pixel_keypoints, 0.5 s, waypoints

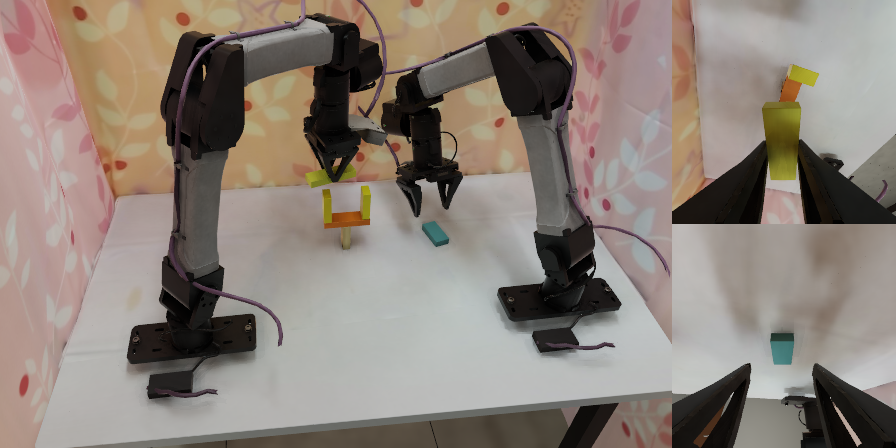R 192 -35 1089, 13 92 36, 93 -24 28, 62. L -9 -96 968, -1 77 64, 42 58 -69, 28. Camera 731, 0 -77 -64

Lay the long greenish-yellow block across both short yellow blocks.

R590389500577481501611468499 L511340508511436513508420503
